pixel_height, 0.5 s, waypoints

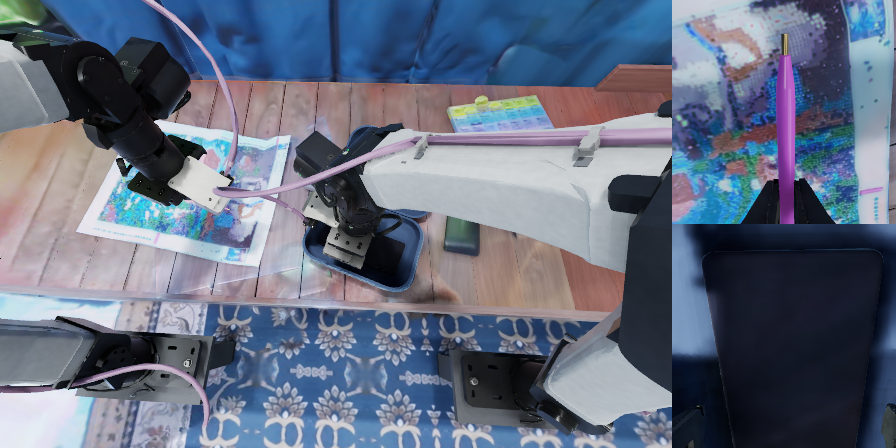R 23 495 166, -1 100 1, 39 -1 92, 77. L -254 419 221, -1 100 -1, -39 -1 -92, 6. Camera 529, -2 93 37, 100 2 0

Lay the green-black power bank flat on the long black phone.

R372227092498533497505 L196195110500500500494
